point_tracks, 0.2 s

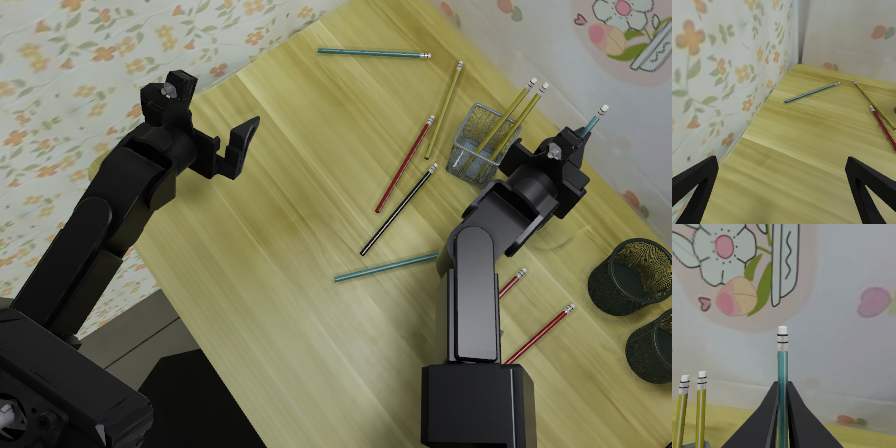R 306 -108 826, 70 -65 32, 72 66 -24, 7. L -151 -153 863, 47 -61 64, 86 48 -17, 99. Base. Camera 908, 0 -35 -94
0: (522.1, 198.4, 0.788)
1: (571.6, 131.2, 0.829)
2: (588.7, 144.4, 0.822)
10: (162.6, 156.9, 0.786)
11: (259.2, 127.6, 0.852)
12: (183.7, 86.8, 0.873)
base: (0.000, 0.000, 0.000)

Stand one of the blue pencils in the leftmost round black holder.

0: (520.5, 199.7, 0.793)
1: (571.9, 134.7, 0.834)
2: (584.6, 144.6, 0.829)
10: (162.6, 156.9, 0.786)
11: (259.2, 127.6, 0.852)
12: (183.7, 86.7, 0.873)
